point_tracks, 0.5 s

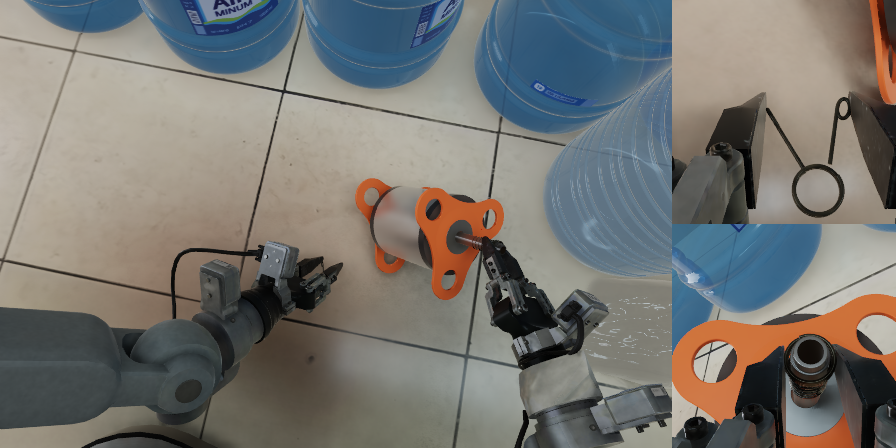R 203 28 583, -17 -80 58, 81 21 54, 22. L -11 63 719, 55 -31 78, 84 20 -51, 37. Camera 772, 1 -19 -98
0: (532.3, 333.2, 0.514)
1: (482.6, 242.9, 0.572)
2: (503.0, 249.1, 0.595)
10: (280.1, 296.3, 0.626)
11: (343.9, 268.2, 0.704)
12: (314.2, 259.3, 0.733)

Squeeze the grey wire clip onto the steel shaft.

0: (553.8, 361.6, 0.544)
1: (517.4, 269.9, 0.599)
2: (521.2, 274.1, 0.614)
10: (281.2, 290.1, 0.621)
11: (347.5, 265.0, 0.696)
12: (324.7, 261.4, 0.725)
